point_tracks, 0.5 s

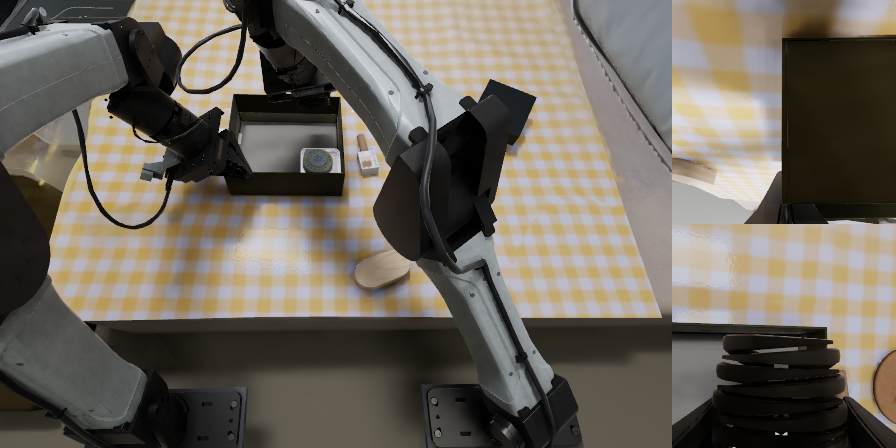R -39 -217 554, 14 -2 99, 98 -12 -14, 60. L -145 -80 547, 53 38 76, -4 -88 47, 2. Camera 551, 0 -41 -91
0: (291.2, 53.0, 0.435)
1: (287.4, 92.3, 0.560)
2: (336.2, 83.3, 0.548)
10: (176.7, 128.2, 0.456)
11: (244.3, 167.4, 0.552)
12: (243.1, 178.7, 0.542)

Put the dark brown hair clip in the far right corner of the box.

0: (292.8, 73.8, 0.465)
1: (290.8, 107.3, 0.589)
2: (333.6, 99.6, 0.578)
10: (176.7, 128.2, 0.456)
11: (244.3, 167.8, 0.551)
12: (243.2, 178.2, 0.542)
